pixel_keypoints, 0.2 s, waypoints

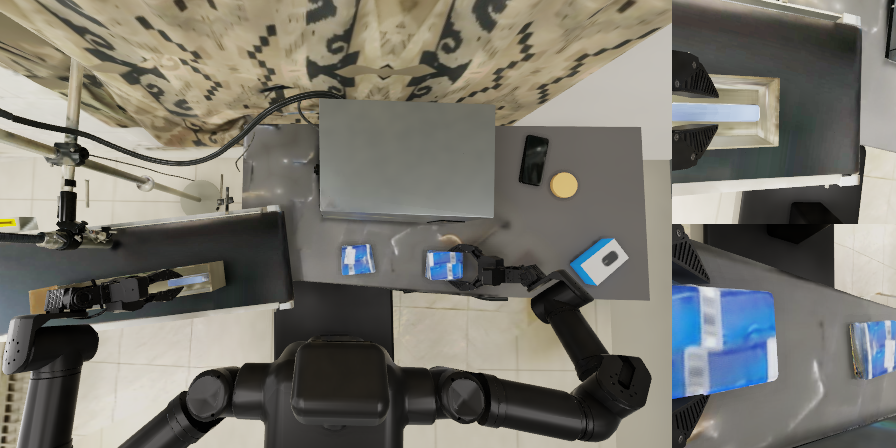R 386 145 1061, -62 4 78, -1 -100 5, 95. L -444 164 854, 34 0 94, 14 99 -5, 25. Camera 1089, 1 -5 -100

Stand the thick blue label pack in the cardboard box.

R647567484612580486613548484 L305600499347602497345573498
